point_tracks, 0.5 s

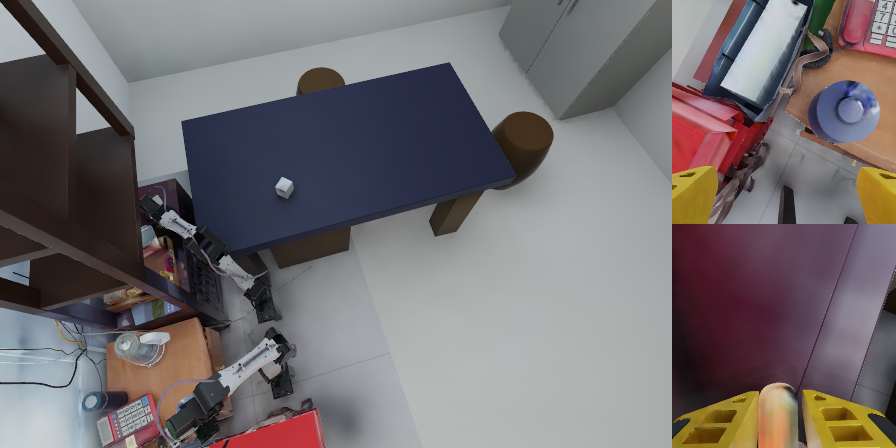R -743 -31 1575, -34 -2 94, 78 -57 27, 21. L -424 610 1095, -38 67 64, -67 -68 31, 70. Camera 1568, 0 -42 -91
0: (163.9, 217.0, 1.462)
1: (162.8, 219.7, 1.569)
2: (171.3, 214.4, 1.580)
10: (202.8, 410.7, 1.018)
11: (189.2, 411.4, 1.109)
12: (205.4, 436.5, 1.081)

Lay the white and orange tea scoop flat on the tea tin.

0: (164.4, 214.8, 1.454)
1: (163.3, 217.4, 1.561)
2: (171.0, 212.6, 1.571)
10: (202.8, 410.7, 1.018)
11: (189.2, 411.3, 1.109)
12: (205.5, 436.6, 1.081)
